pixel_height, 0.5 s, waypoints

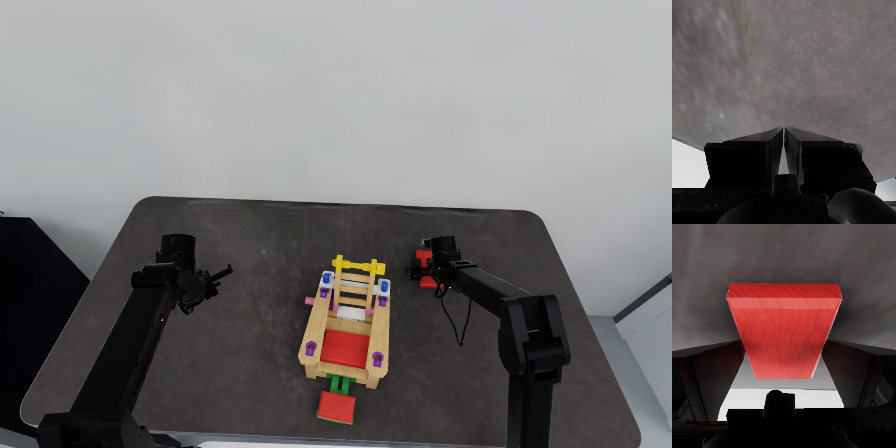R 289 867 582, 3 80 59, -100 1 3, 64. L -290 726 417, -4 90 43, -87 17 -45, 0. Camera 886, 1 75 66, 100 -2 0

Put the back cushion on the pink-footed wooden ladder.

R431268041500498500459 L206293160
